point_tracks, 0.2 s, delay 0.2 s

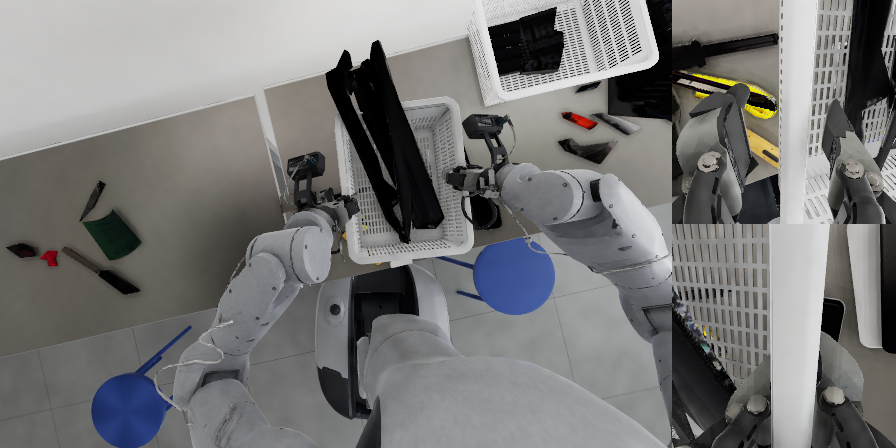R 253 -116 603, -35 -31 88, 94 -12 32, 6. L 19 -55 574, 34 -41 85, 89 -14 -43, 43. Camera 768, -4 -1 -100
0: (491.5, 182.7, 0.497)
1: (441.5, 174.0, 0.599)
2: (450.5, 173.3, 0.607)
10: (324.1, 221.1, 0.473)
11: (358.3, 196.4, 0.561)
12: (332.1, 201.6, 0.588)

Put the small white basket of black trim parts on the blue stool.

0: (514.2, 190.9, 0.495)
1: (462.6, 178.9, 0.598)
2: (469.5, 178.9, 0.605)
10: (299.9, 223.7, 0.424)
11: (341.1, 195.8, 0.512)
12: (313.6, 201.4, 0.539)
